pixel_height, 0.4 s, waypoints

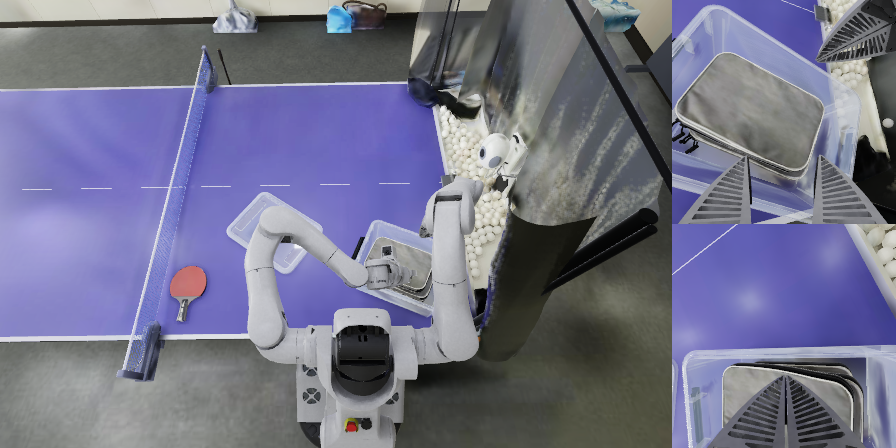R 329 1276 630, -19 97 13, 87 23 -43, 0. L 236 1257 453, 39 87 30, 92 -40 -3, 75. Camera 1517, -1 88 47, 100 2 0

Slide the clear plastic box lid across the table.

R412232229494514502500 L394269254493502488491
